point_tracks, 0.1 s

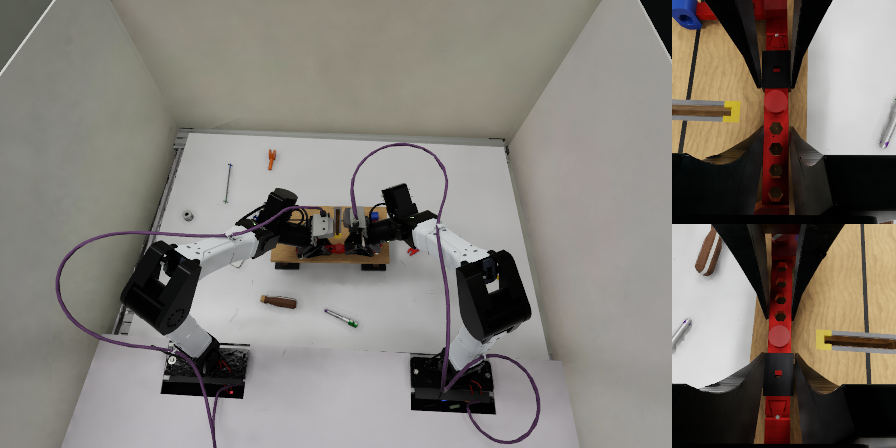R 32 60 965, -88 25 40, -5 -89 45, 27. L -20 64 970, 87 21 44, 2 89 -45, 22. Camera 984, 0 -47 -88
0: (390.4, 236.0, 0.916)
1: (348.5, 254.9, 0.954)
2: (347.4, 238.6, 0.975)
10: (286.8, 239.5, 0.918)
11: (328.7, 255.3, 0.961)
12: (328.6, 240.8, 0.980)

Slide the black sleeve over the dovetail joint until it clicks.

0: (399.8, 236.2, 0.913)
1: (357.4, 252.9, 0.955)
2: (356.7, 240.7, 0.971)
10: (284.3, 240.2, 0.917)
11: (326.1, 254.1, 0.964)
12: (326.0, 244.0, 0.977)
